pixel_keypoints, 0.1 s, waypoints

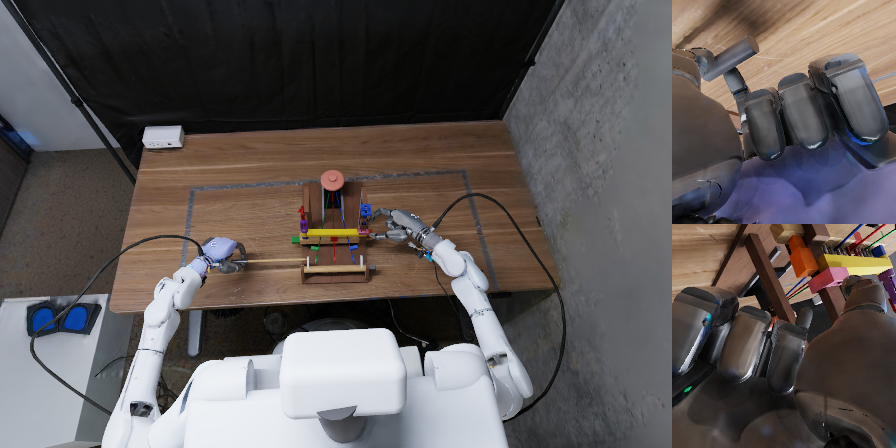R 117 13 1328, -77 29 57, 1 90 -44, 39, tips -64 -142 237, -60 -189 237, -27 -148 136, -6 -149 133, 15 -156 127. L -297 121 1334, 27 43 86, -10 -88 46, 11, tips -49 162 225, -50 182 227, -23 156 128, -5 159 123, 14 165 116. Camera 1304, 0 -48 -87

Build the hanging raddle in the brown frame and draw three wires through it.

R568489500536492501537520498t500499500i500501500m500500500 L391535499409551497409560501r500500500
